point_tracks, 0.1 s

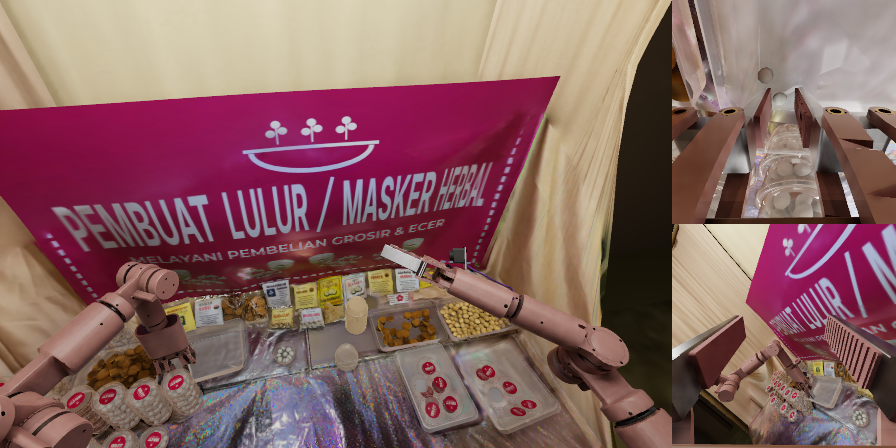R 90 45 543, -88 -39 28, 28 5 96, 68. L -384 381 805, 6 85 53, 92 -24 29, 21. Base. Camera 833, 0 -77 -63
0: (458.4, 282.1, 0.510)
1: (385.5, 251.5, 0.501)
2: (391.9, 250.0, 0.586)
10: (167.6, 344.7, 0.741)
11: (192.1, 372.6, 0.811)
12: (174.7, 378.8, 0.799)
base: (0.000, 0.000, 0.000)

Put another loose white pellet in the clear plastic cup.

0: (458.4, 282.0, 0.510)
1: (385.5, 251.4, 0.501)
2: (391.9, 250.0, 0.586)
10: (167.6, 344.7, 0.741)
11: (191.3, 372.9, 0.810)
12: (175.5, 378.5, 0.799)
base: (0.000, 0.000, 0.001)
